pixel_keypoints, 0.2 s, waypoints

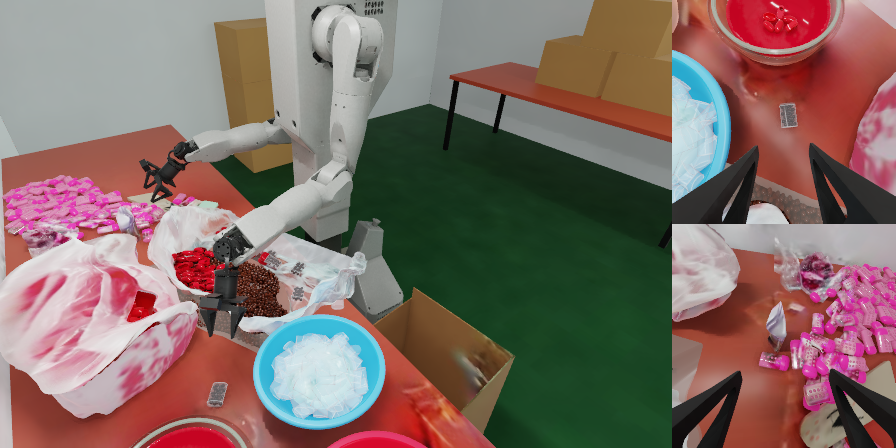R -711 -119 1547, -69 72 9, -55 -60 59, 89. L -285 272 1010, -8 100 -2, -99 -8 8, 52. Base. Camera 967, 0 -83 -56

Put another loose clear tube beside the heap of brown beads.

L412564569393626574421633567 B499501500
